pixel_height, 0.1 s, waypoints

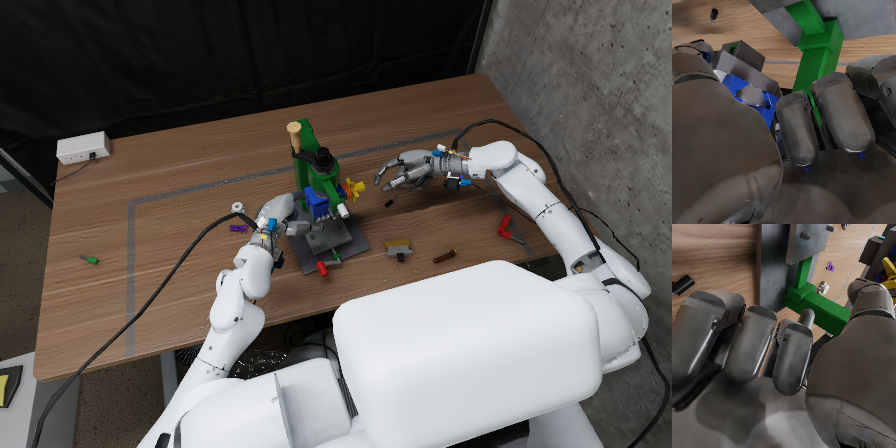R 114 838 651, -74 41 -54, 25 -58 -78, 39, tips -65 -138 233, -62 -188 234, -30 -144 134, -9 -147 131, 10 -154 122. L -51 840 561, 60 76 26, -44 3 90, 56, tips -67 136 225, -68 208 227, -30 153 127, -9 155 124, 10 161 115. Camera 993, 0 84 54, 100 0 0

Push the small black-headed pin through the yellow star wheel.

R385188135524482488492t502496499i501503499 L316216153500500500457t500500500i500500500r500500500
